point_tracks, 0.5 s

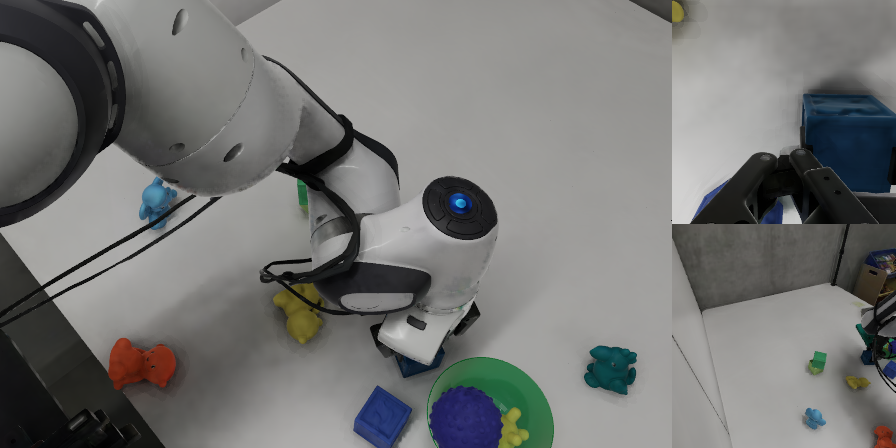R 111 167 840, -1 54 84, 95 -25 17, 48. Camera 831, 0 -54 -84
0: (429.0, 310.0, 0.739)
1: (393.8, 354.2, 0.835)
2: (440.5, 340.0, 0.846)

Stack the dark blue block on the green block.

0: (429.8, 298.9, 0.718)
1: (407.9, 341.2, 0.817)
2: (427.4, 335.2, 0.822)
